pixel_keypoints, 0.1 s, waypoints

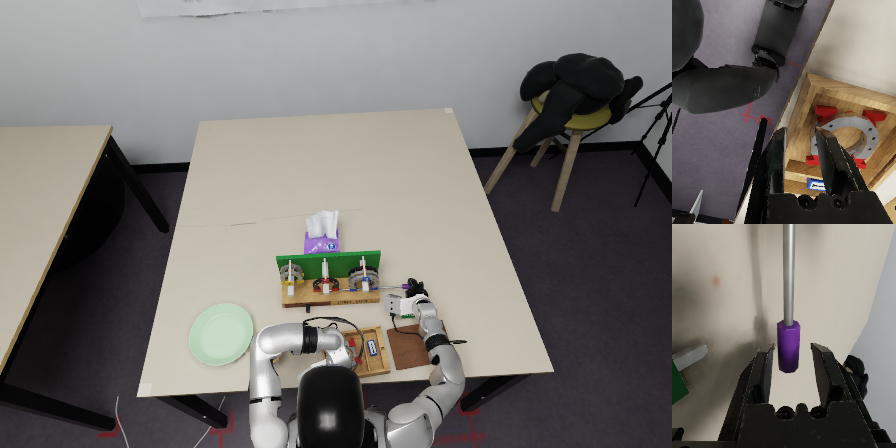R 234 191 1213, -5 -35 94, -5 -94 -35, 29. L 5 407 1036, 1 57 82, -42 -74 52, 23. Camera 1150, -1 -57 -82

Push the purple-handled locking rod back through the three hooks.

R583622505573603506573578503 L502709500498714502506740499
